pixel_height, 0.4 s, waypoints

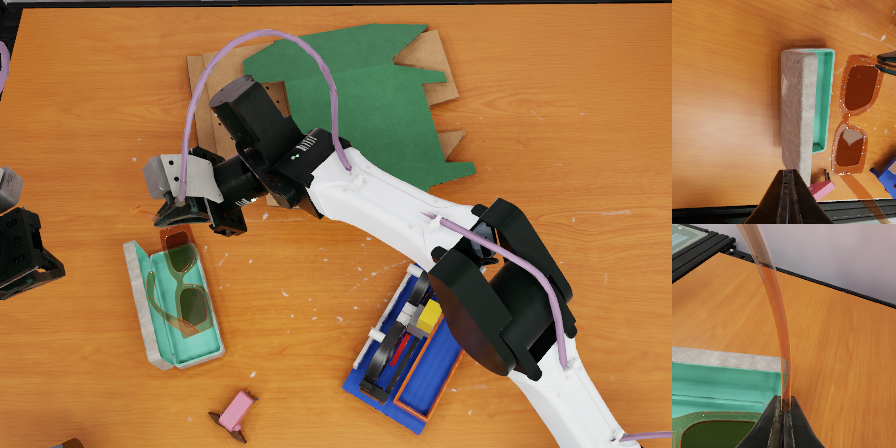R -223 727 321, -87 42 -25, -32 -11 94, 3. L -321 670 236, 33 93 17, 88 -37 30, 0. Camera 850, -2 92 40, 100 2 0

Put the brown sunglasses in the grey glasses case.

R160232100502498505497 L054270180501500500500
